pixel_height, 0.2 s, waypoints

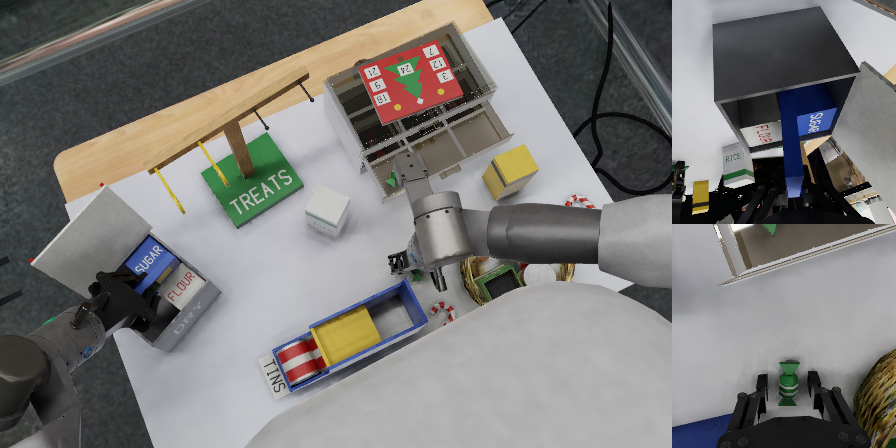R 121 998 213, -1 100 5, 97 -1 22, 38. L -247 858 157, 25 81 52, -78 -15 61, 12. Camera 1012, 0 96 27, 100 0 0

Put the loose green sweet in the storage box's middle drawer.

R415264013501500501499 L146285149498500497488
